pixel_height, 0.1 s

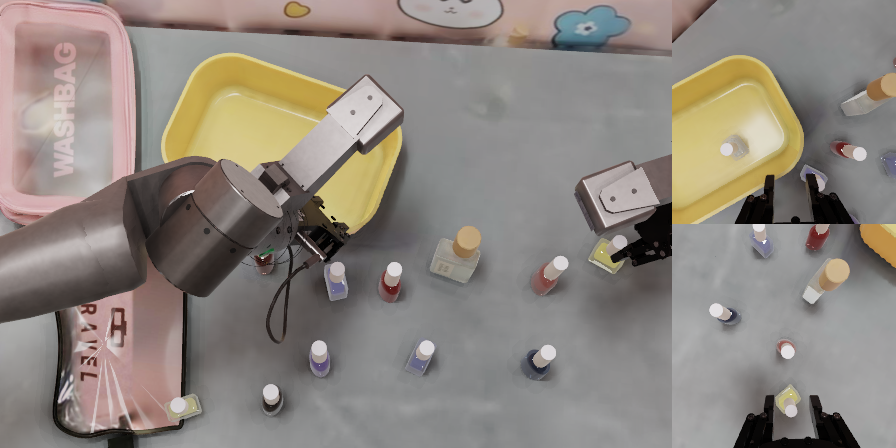R 274 845 252, -33 94 -11, -32 0 95, 33. L -11 846 269, 32 90 29, 67 0 -74, 29. Camera 966, 0 95 30, 100 0 0

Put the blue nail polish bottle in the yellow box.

R622231120499508504501 L328229120501493499501
